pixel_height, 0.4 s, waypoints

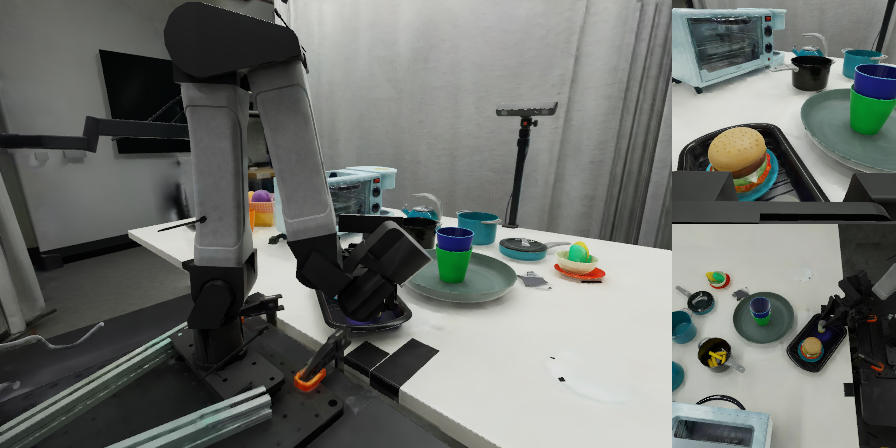R 61 271 533, 21 20 96, 98 2 -22, 26. Camera 327, -1 26 97, 100 3 0

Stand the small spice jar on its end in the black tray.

R373296048502499496493
